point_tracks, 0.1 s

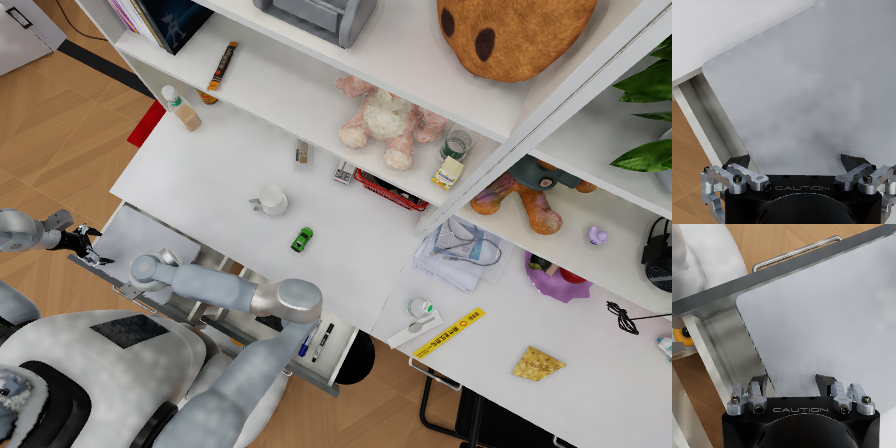R -494 146 1122, -22 12 97, -59 -81 -3, 57. L -724 78 1148, 20 22 95, 53 80 -30, 101. Camera 1167, 0 -24 -97
0: (168.4, 271.0, 1.005)
1: (184.7, 280.9, 1.123)
2: (169.7, 261.1, 1.120)
10: (75.0, 242.0, 1.033)
11: (115.2, 264.3, 1.130)
12: (102.2, 233.2, 1.166)

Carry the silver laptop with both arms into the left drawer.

0: (166.7, 269.3, 1.017)
1: (180.9, 277.1, 1.135)
2: (166.5, 258.9, 1.129)
10: (85.5, 248.0, 1.047)
11: (125.6, 270.5, 1.136)
12: (114.3, 240.1, 1.180)
